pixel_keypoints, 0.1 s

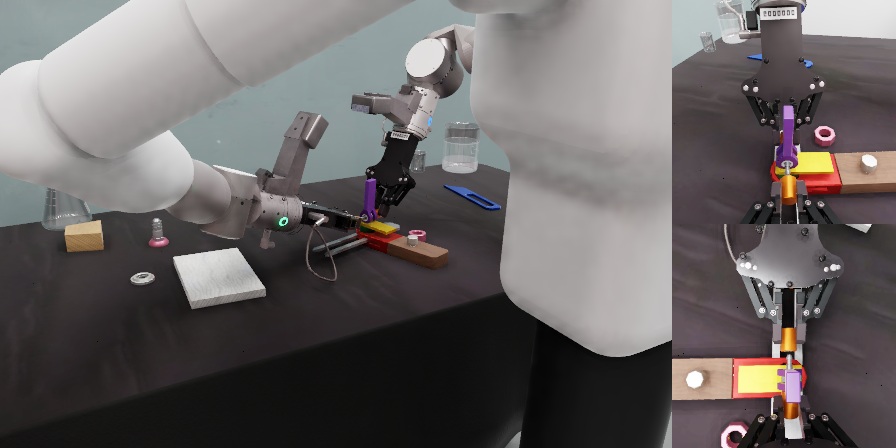R 72 -24 1002, -35 94 -5, -72 -23 66, 15. L 27 -5 958, 66 9 75, 71 23 -66, 15. Camera 366, 0 -94 -34

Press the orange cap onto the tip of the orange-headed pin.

R566381500547480505537477495 L469482505523495510515492500
